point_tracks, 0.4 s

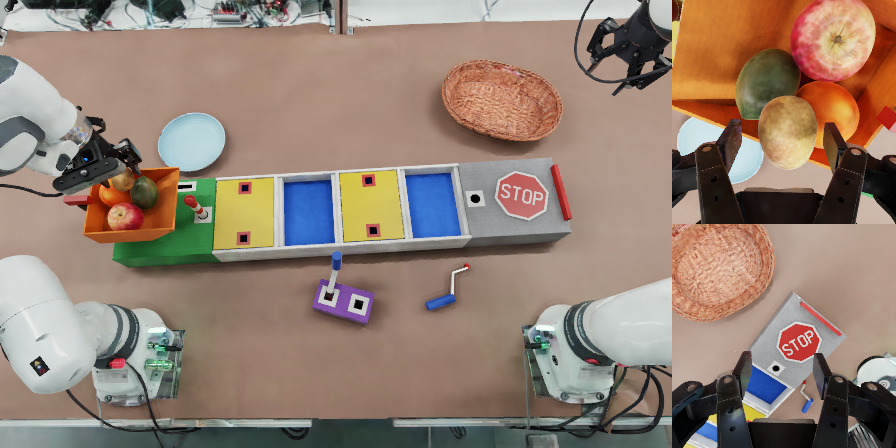R 524 -280 777, 2 35 94, 65 70 -28, 57. L -488 -107 906, 5 33 94, -89 45 -11, 66. Camera 1036, -2 -34 -94
0: (648.6, 31.0, 0.664)
1: (588.3, 68.7, 0.788)
2: (621.6, 92.6, 0.766)
10: (87.8, 150.2, 0.793)
11: (103.5, 185.1, 0.901)
12: (139.4, 168.6, 0.910)

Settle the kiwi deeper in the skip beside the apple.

0: (648.7, 31.0, 0.664)
1: (588.1, 68.5, 0.788)
2: (621.8, 92.7, 0.766)
10: (91.1, 150.6, 0.805)
11: (104.2, 186.0, 0.912)
12: (140.1, 169.5, 0.924)
